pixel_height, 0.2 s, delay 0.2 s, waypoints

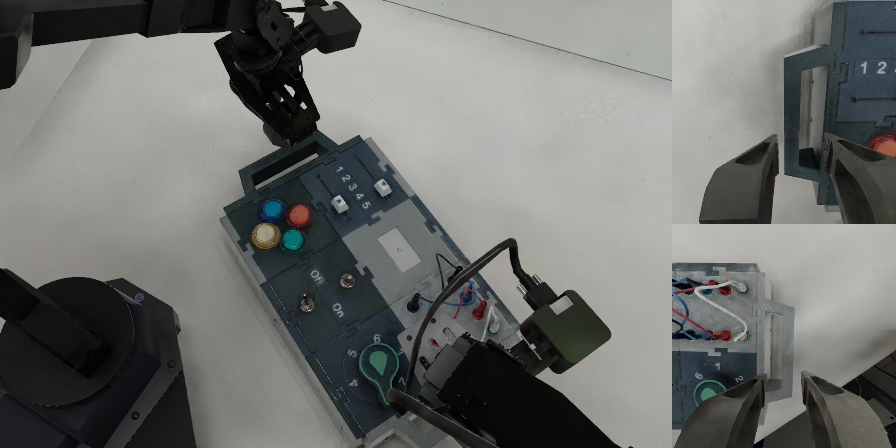R 124 596 101, 16 98 13, 56 2 -83, 30. L -68 606 422, 8 100 5, 53 0 -85, 30. Camera 752, 0 90 44, 100 0 0

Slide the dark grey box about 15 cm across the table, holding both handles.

R466410142500501499499 L277131137501499499499
